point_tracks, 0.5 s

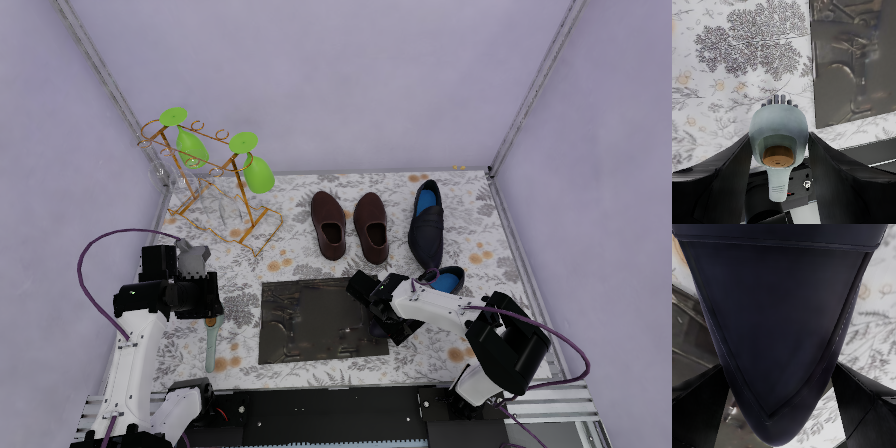R 141 259 946, 31 29 91, 59 68 -42, 76. L -295 201 851, 22 14 97, 98 -7 -21, 43. Camera 973, 0 -56 -83
0: (380.3, 320.2, 0.837)
1: (377.6, 308.0, 0.966)
2: (401.7, 337.3, 0.925)
10: (179.3, 314.1, 0.735)
11: (223.6, 308.5, 0.845)
12: (199.7, 309.1, 0.858)

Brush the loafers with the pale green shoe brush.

0: (373.6, 319.0, 0.844)
1: (380.6, 313.8, 0.962)
2: (392.6, 332.5, 0.935)
10: (179.2, 314.0, 0.736)
11: (215.4, 308.7, 0.849)
12: (207.8, 308.9, 0.854)
